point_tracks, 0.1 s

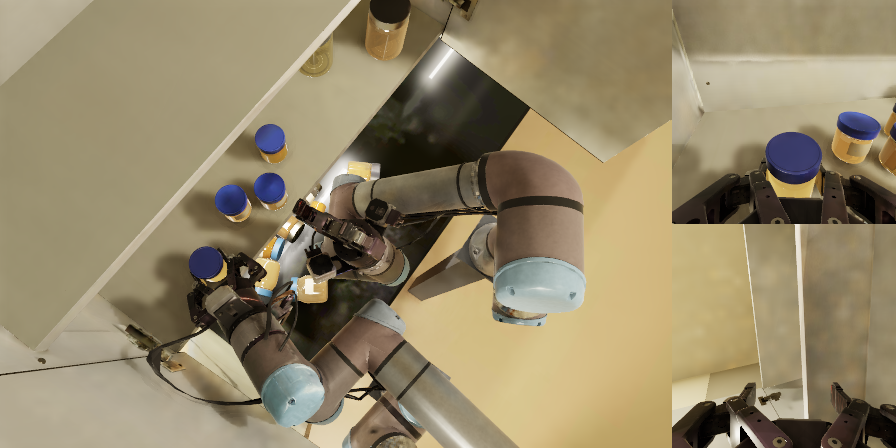R -26 -11 622, -46 -32 -83, -76 -35 55, 87. L -223 73 763, -56 -52 64, 76 -63 16, 53. Camera 1420, 0 -25 -97
0: (353.0, 240.3, 0.722)
1: (346.5, 229.3, 0.593)
2: (292.0, 204.2, 0.652)
10: (238.6, 308.5, 0.685)
11: (226.8, 251.9, 0.769)
12: (193.8, 278.3, 0.757)

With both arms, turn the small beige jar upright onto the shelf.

0: (353.0, 240.3, 0.722)
1: (346.6, 229.3, 0.593)
2: (291.9, 204.3, 0.652)
10: (239.4, 308.4, 0.688)
11: (230.6, 249.4, 0.773)
12: (190.9, 281.4, 0.758)
